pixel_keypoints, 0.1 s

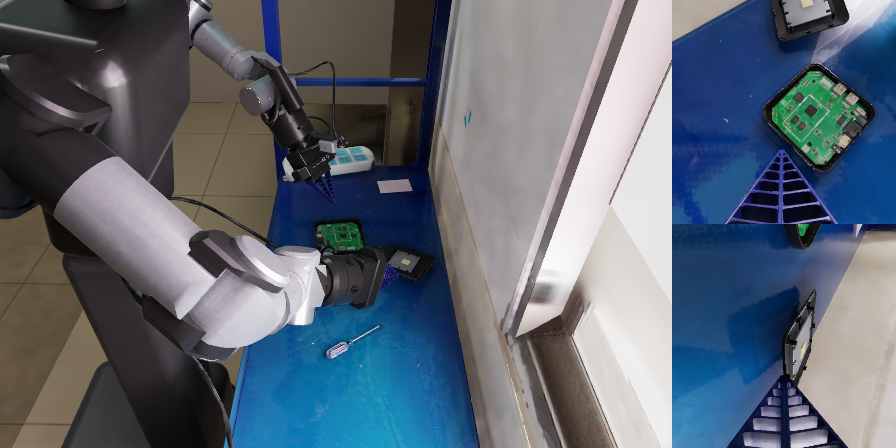R 120 103 1046, 59 2 81, 25 -96 -16, 2. L -8 -57 1189, 52 83 20, -60 52 -61, 0. Camera 786, 0 -76 -65

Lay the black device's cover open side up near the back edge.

R526586506557585505559573506 L470398500494467500499460500
